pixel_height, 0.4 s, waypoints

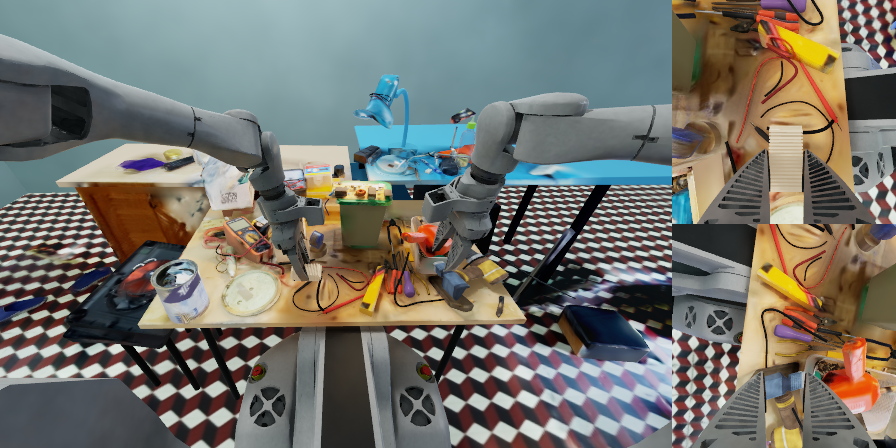R 265 450 490, -2 99 17, -18 -17 97, 52. L -80 527 521, 22 98 0, -1 0 -100, 44. Base. Camera 596, 0 58 81, 100 -1 0

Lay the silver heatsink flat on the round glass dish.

R429260139504480490501 L274269065500529500493
